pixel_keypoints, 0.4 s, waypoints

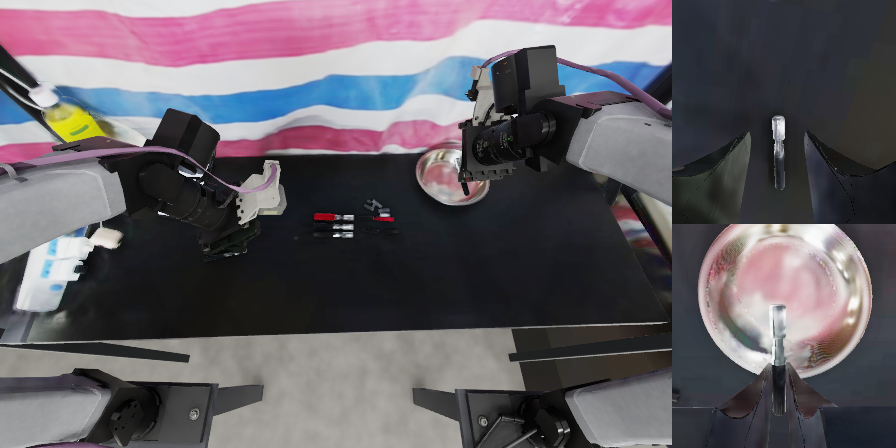R 245 -94 562, -2 -9 100, 100 -6 2, 9. L -175 26 542, 43 31 85, 24 86 -44, 40. Camera 551, -1 -46 -89

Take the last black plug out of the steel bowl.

R656473453644479454653489441 L325514554386562543383517545
